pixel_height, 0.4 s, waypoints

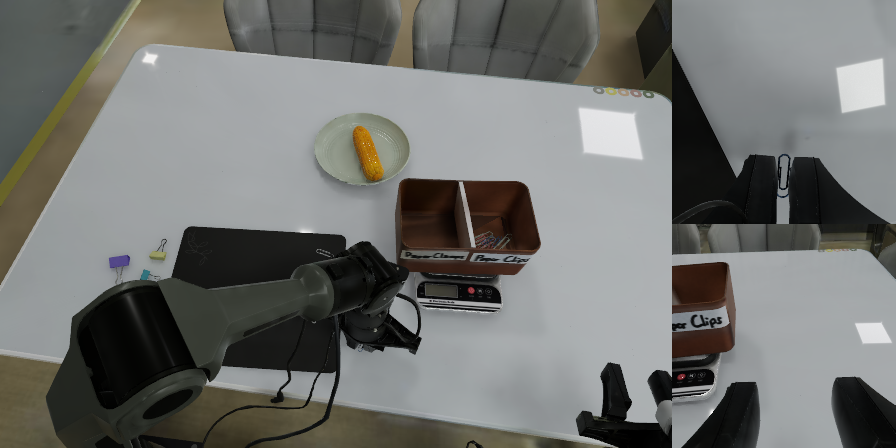R 352 556 128, 16 32 93, 99 -3 -16, 36. L 41 694 220, 2 100 -1, 90 -3 -44, 5. Camera 733, 0 85 53, 100 0 0

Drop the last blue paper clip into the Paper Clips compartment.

R637381177500500500499 L363337050500501500497
